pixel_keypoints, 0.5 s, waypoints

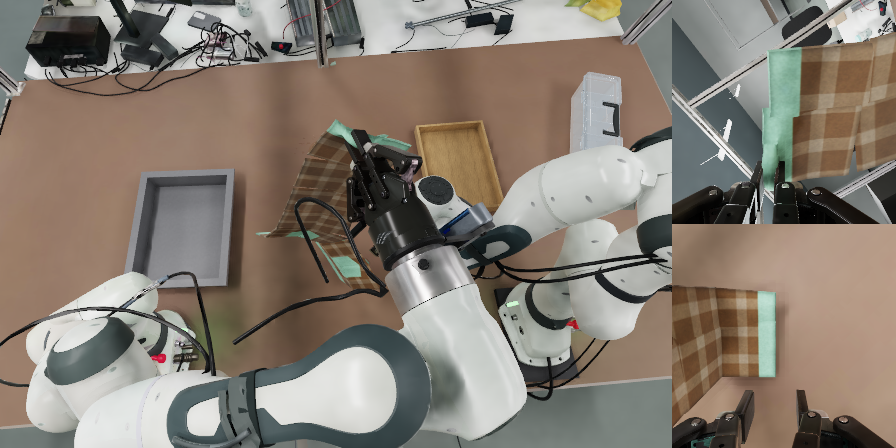R 121 59 1138, -23 36 90, 62 -67 42, 40. L 29 -104 530, -37 -85 38, -47 53 71, 12. Camera 1201, -1 -38 -92

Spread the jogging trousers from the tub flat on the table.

R539525547524550551534532543 L562497500518389493527372508
